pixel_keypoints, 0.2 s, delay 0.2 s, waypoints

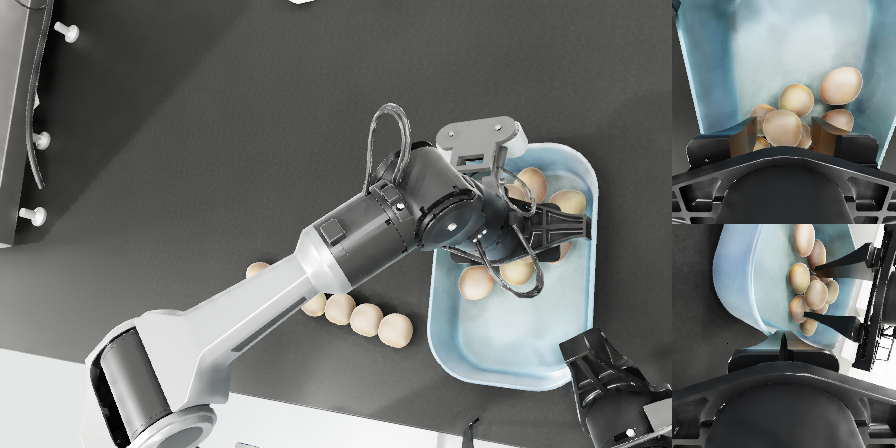R 231 109 579, 3 -56 83, -61 -67 -43, 0. L 191 20 662, 56 19 81, -83 4 56, 55. Camera 693, -52 -23 -83

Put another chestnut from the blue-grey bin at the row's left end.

R805851506764695507753676508 L642496505653529503721528507
